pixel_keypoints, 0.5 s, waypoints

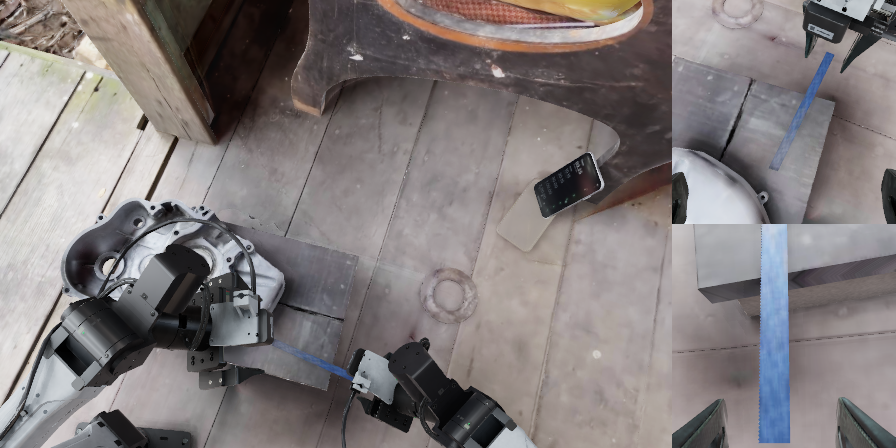R 57 265 933, -56 6 83, 39 -86 33, 53. L -116 155 793, 64 22 73, 7 93 -35, 98. Camera 1057, 0 -34 -94

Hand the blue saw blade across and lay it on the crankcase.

R576754502517758500532700497 L347655493420733492420606491
